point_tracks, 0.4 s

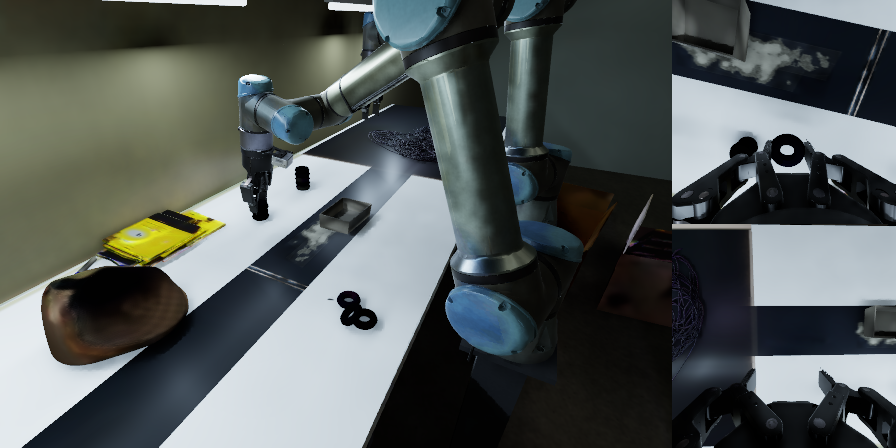R 123 -382 1275, -1 87 50, -48 44 -76, 87. L -209 -53 956, -12 80 58, -27 54 -80, 49. Camera 536, 0 -87 -50
0: (372.3, 81.2, 1.215)
1: (376.3, 114.0, 1.316)
2: (364.1, 120.3, 1.234)
10: (257.3, 163.7, 0.885)
11: (252.1, 210.7, 0.928)
12: (263.4, 197.9, 0.983)

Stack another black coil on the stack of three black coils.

0: (372.3, 81.2, 1.215)
1: (376.4, 113.9, 1.316)
2: (364.1, 120.2, 1.234)
10: (258.1, 158.1, 0.989)
11: (252.9, 197.9, 1.044)
12: (262.5, 190.1, 1.081)
